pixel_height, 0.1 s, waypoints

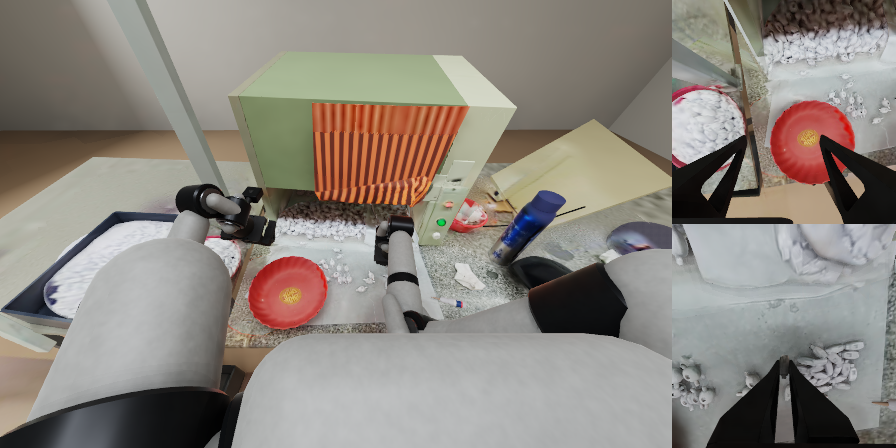R 177 658 447, 5 98 21, 99 -1 -15, 11. L -222 481 417, 7 90 42, 99 0 -17, 89. Base. Camera 698, 0 72 70, 100 0 0

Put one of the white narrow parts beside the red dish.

R386264038500499501493 L258237217502501499500 B500500500
